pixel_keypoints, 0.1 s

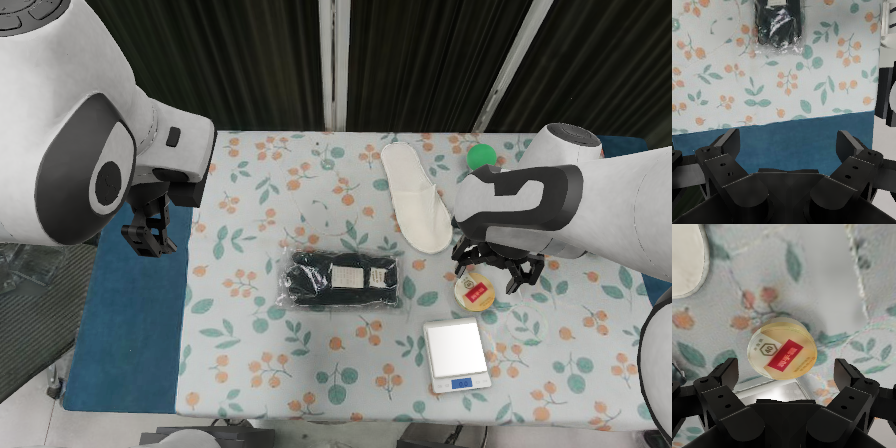R 272 104 833, -12 68 73, 94 30 -13, 85. L -209 -12 597, 0 40 92, -10 91 -40, 85. Camera 864, 2 -40 -92

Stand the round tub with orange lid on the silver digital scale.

R671520504616570503672597505
